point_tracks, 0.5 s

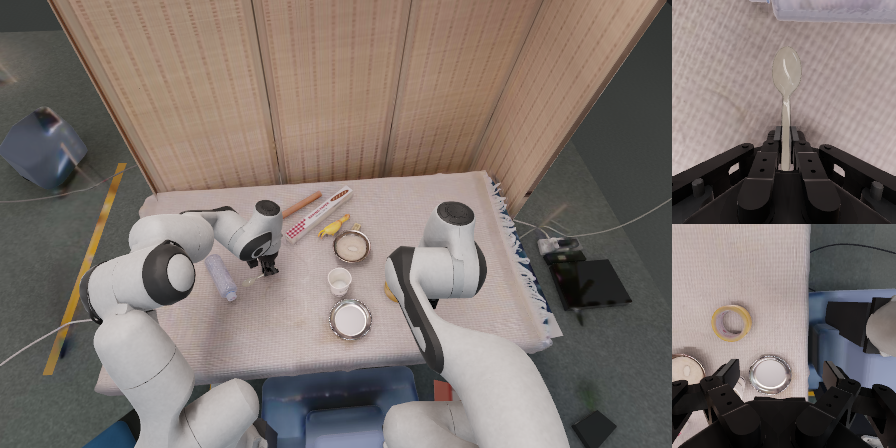R 219 166 1000, -1 57 82, 3 82 -57, 85. L -240 160 1342, -15 63 77, -55 -70 46, 8. Camera 1228, 1 -56 -83
0: (431.8, 266.1, 0.902)
1: (418.7, 270.7, 1.030)
2: (425.0, 308.2, 0.970)
10: (266.7, 250.4, 1.250)
11: (264.3, 267.5, 1.348)
12: (268.1, 273.5, 1.335)

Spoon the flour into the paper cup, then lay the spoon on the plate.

10: (276.7, 227.2, 1.181)
11: (275.5, 247.8, 1.278)
12: (279.2, 251.8, 1.270)
